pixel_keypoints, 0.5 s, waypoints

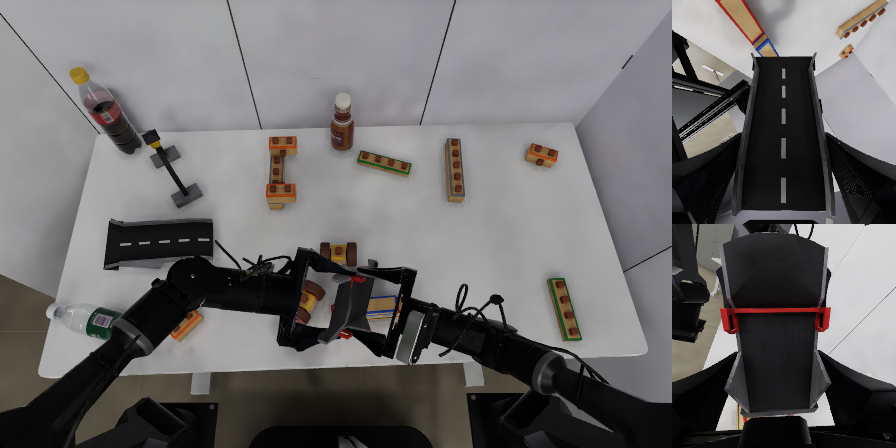R 35 122 677, -94 -26 24, 25 -97 -8, 92. L 3 119 635, 90 18 39, 23 -97 -9, 92. Camera 852, 0 -43 -90

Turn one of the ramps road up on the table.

R595647500513664500531560499 L426602503510569504495663502
